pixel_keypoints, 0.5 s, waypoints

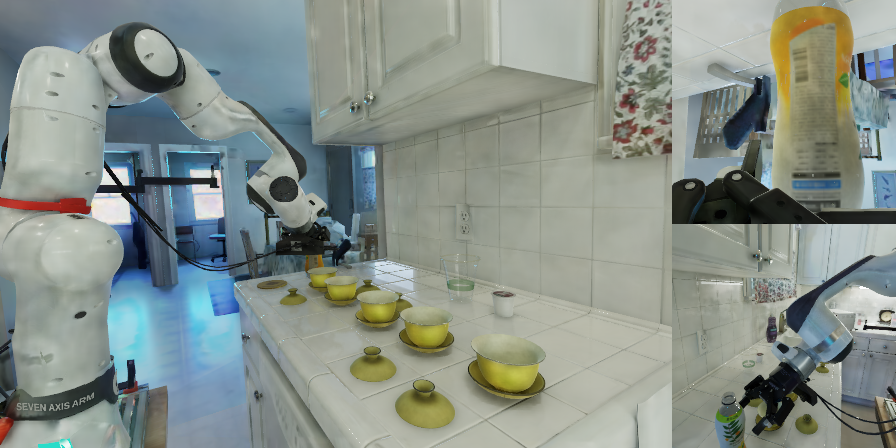R -87 65 1080, 11 44 89, -99 2 11, 88. Camera 280, -5 -99 -9

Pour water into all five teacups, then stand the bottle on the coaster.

R470508529494531524460533527
